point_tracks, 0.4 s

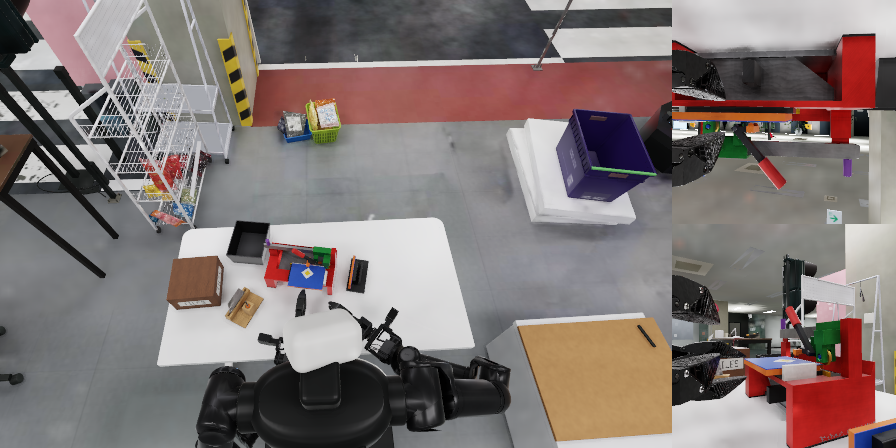R -17 297 1328, -79 -51 34, 1 55 84, 29. L -124 269 1405, 13 -83 54, 0 -55 -84, 31. Camera 1424, 0 -55 -84
0: (357.9, 325.9, 1.287)
1: (331.1, 303.4, 1.307)
2: (331.3, 308.2, 1.348)
10: (297.9, 324.5, 1.340)
11: (303.2, 291.3, 1.384)
12: (304.2, 296.4, 1.427)

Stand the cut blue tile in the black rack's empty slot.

0: (357.8, 325.9, 1.287)
1: (331.0, 303.3, 1.307)
2: (331.3, 308.3, 1.349)
10: (299.7, 317.6, 1.354)
11: (304.8, 284.9, 1.397)
12: (305.8, 290.3, 1.441)
